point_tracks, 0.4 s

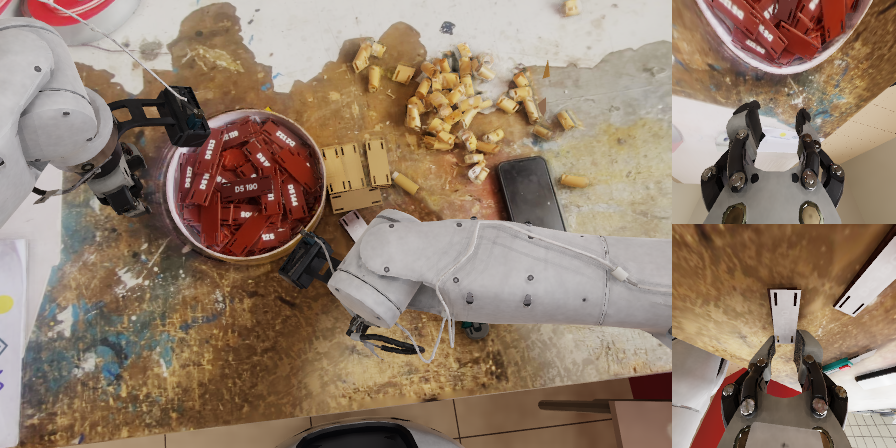R 54 116 802, 0 29 96, 55 -80 24, 26. L -255 -40 716, 0 29 96, 44 86 -27, 45. Camera 820, 0 -29 -96
0: (380.3, 291.2, 0.688)
1: (365.5, 320.4, 0.797)
2: (383.2, 293.0, 0.808)
10: (92.7, 152.4, 0.601)
11: (141.3, 214.5, 0.707)
12: (123.1, 170.3, 0.725)

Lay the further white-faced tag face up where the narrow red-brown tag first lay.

0: (378.9, 290.5, 0.686)
1: (368.9, 311.7, 0.798)
2: (376.6, 299.8, 0.803)
10: (92.6, 152.3, 0.601)
11: (141.4, 214.5, 0.707)
12: (123.1, 170.0, 0.725)
